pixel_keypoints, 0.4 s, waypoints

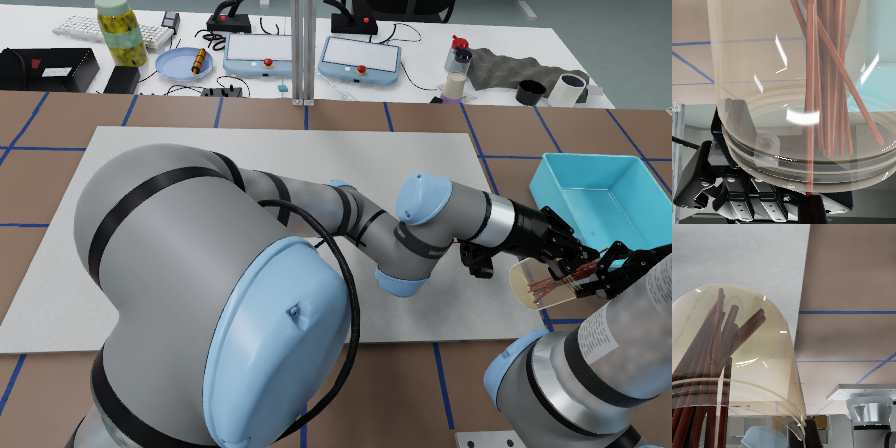R 398 107 641, -90 31 31, 6 79 -61, 4. L 397 48 628, 92 28 26, 7 -78 62, 2. Camera 711, 7 -61 -79

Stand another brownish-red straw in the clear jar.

R831568500743591498748607502 L688516506747541503750554508
